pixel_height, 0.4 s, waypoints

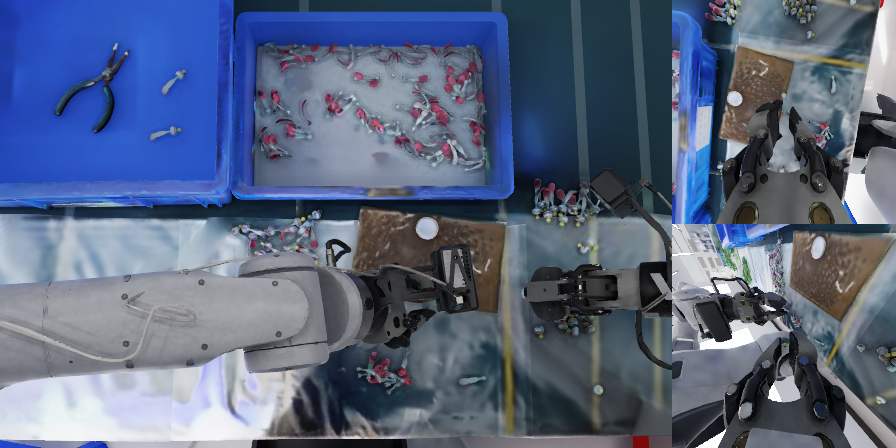R 219 762 44, -86 51 1, 51 86 -2, 10. L 104 821 32, 63 77 7, 14 -3 -99, 8. Camera 898, 0 99 16, 100 0 0

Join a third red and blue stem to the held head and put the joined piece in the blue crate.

R429263161501499501490 L369274112506513452492
